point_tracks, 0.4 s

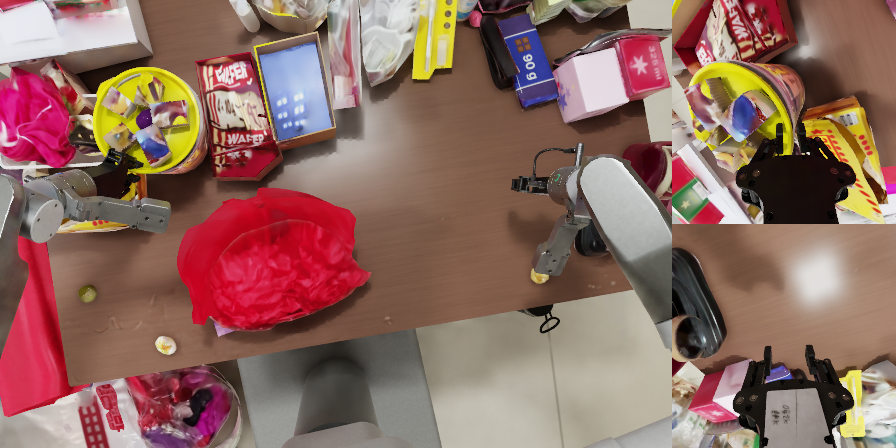R 336 -61 1042, -2 -5 100, -99 -12 -3, 42. L -330 -85 1001, 25 -26 93, -30 89 33, 18. Camera 1175, 0 -4 -100
0: (561.7, 186.9, 0.922)
1: (552.1, 189.9, 1.043)
2: (516.2, 185.5, 1.041)
10: (86.8, 186.8, 0.890)
11: (130.8, 182.1, 1.008)
12: (135.2, 160.8, 0.995)

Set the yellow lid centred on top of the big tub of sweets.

0: (561.6, 186.9, 0.922)
1: (552.1, 189.9, 1.043)
2: (516.2, 185.5, 1.041)
10: (64.3, 194.5, 0.844)
11: (113.1, 188.6, 0.962)
12: (117.6, 165.9, 0.949)
